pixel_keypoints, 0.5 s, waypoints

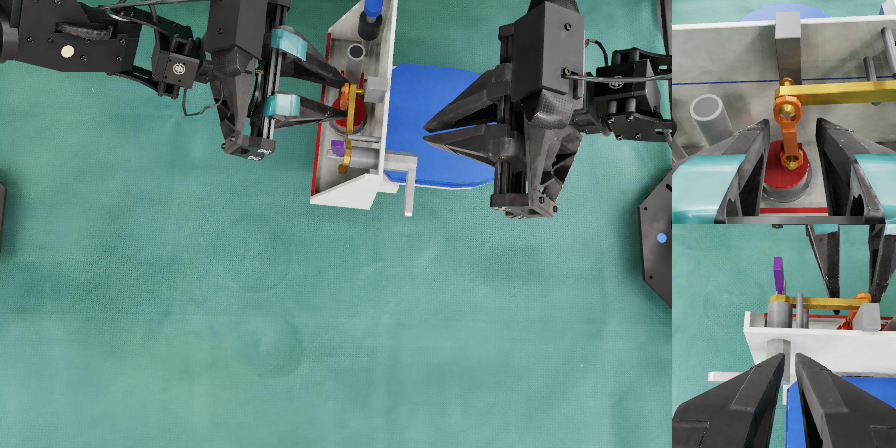R 87 -78 582, -81 4 59, 9 -98 20, 2. L 3 -125 675, 90 15 41, -9 98 -17, 26. Camera 801, 4 -20 -98

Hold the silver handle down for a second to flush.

R742335497600379500601351499 L358257486475346486480259490
